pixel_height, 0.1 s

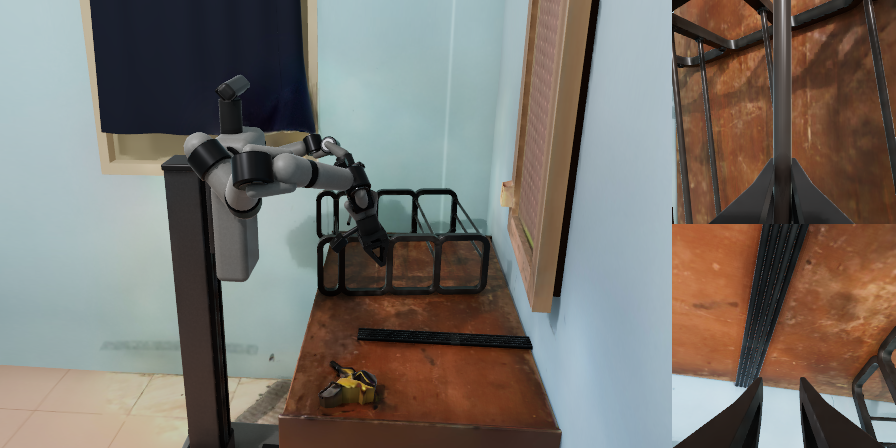R 117 668 1551, 32 95 5, -16 0 99, 23. L 71 637 2033, 34 81 -49, -89 44 10, 9. Camera 893, 0 34 94, 100 0 0

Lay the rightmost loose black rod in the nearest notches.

R381273194500509501502 L354194252501496498491
